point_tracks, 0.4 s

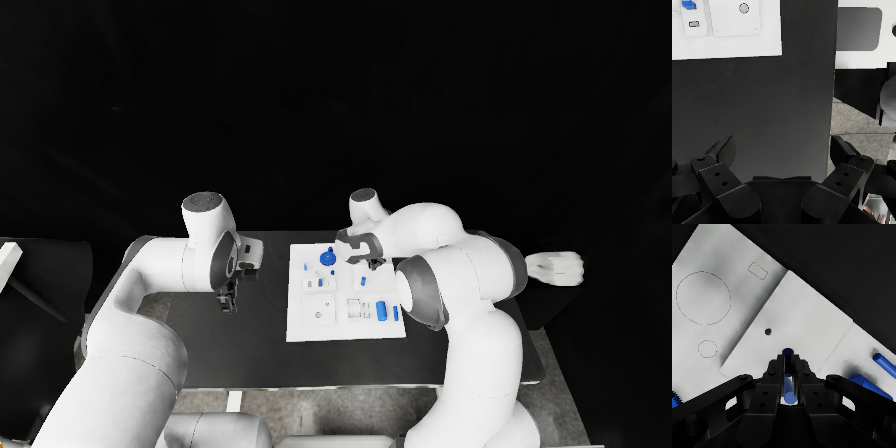R 124 140 1203, 15 68 72, 62 50 -60, 7. L -251 175 878, -3 66 75, 1 75 -66, 85. Camera 1093, 2 -65 -76
0: (369.2, 242.5, 1.117)
1: (369.5, 262.5, 1.212)
2: (374.9, 267.1, 1.195)
10: (226.2, 266.5, 0.788)
11: (232.0, 313.0, 0.843)
12: (239.6, 276.1, 0.913)

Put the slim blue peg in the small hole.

0: (355.6, 239.6, 1.146)
1: (367.1, 253.3, 1.243)
2: (370.2, 257.0, 1.230)
